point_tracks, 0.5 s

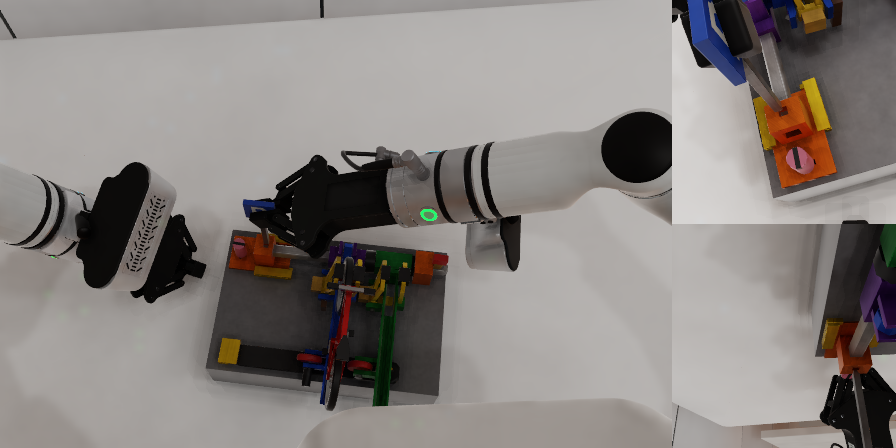R -65 -9 671, -86 11 50, -13 90 -41, 5. L -148 46 772, 46 26 85, -32 94 -12, 0. Camera 753, 0 -43 -91
0: (381.7, 196.9, 0.611)
1: (266.0, 201.7, 0.676)
2: (261.4, 226.2, 0.666)
10: (111.9, 240.1, 0.670)
11: (190.7, 277.3, 0.771)
12: (197.3, 259.1, 0.773)

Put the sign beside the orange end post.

0: (380.7, 198.7, 0.614)
1: (265.2, 205.7, 0.679)
2: (261.6, 225.4, 0.670)
10: (111.8, 240.2, 0.670)
11: (190.6, 277.4, 0.771)
12: (197.2, 259.2, 0.773)
